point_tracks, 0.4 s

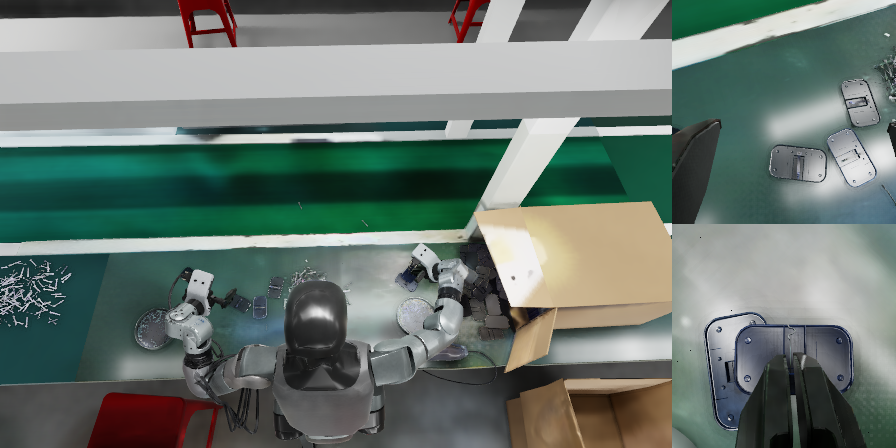R 244 149 1209, -49 12 87, 66 -59 46, 2. L -310 165 1033, 29 -35 89, 94 30 -18, 82. Camera 1158, 0 -49 -87
0: (442.2, 271.1, 1.105)
1: (412.3, 274.0, 1.203)
2: (416.3, 269.4, 1.214)
10: (192.1, 310.8, 0.927)
11: (236.8, 292.2, 1.024)
12: (203.1, 279.7, 1.043)

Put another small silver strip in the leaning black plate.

0: (442.3, 271.7, 1.106)
1: (413.0, 274.8, 1.206)
2: (416.6, 270.6, 1.215)
10: (192.0, 310.7, 0.926)
11: (236.8, 292.1, 1.024)
12: (203.1, 279.6, 1.043)
